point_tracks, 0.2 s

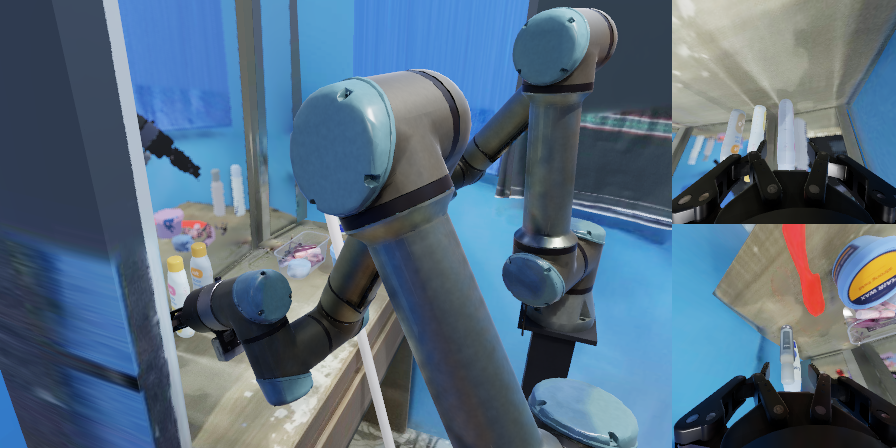R 90 -74 1373, -30 39 87, -90 17 -39, 64. L -301 171 901, -67 23 71, -64 31 -70, 67. Camera 645, 0 -91 -41
0: (384.5, 177.4, 1.268)
1: (380.8, 195.3, 1.389)
2: (354.6, 199.9, 1.356)
10: (204.0, 309.8, 0.816)
11: (151.7, 327.7, 0.870)
12: (193.0, 306.6, 0.932)

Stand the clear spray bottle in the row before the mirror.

0: (382.3, 180.2, 1.282)
1: (379.0, 197.7, 1.403)
2: (352.8, 202.4, 1.370)
10: (204.2, 309.9, 0.816)
11: (151.7, 327.7, 0.870)
12: (193.1, 306.6, 0.932)
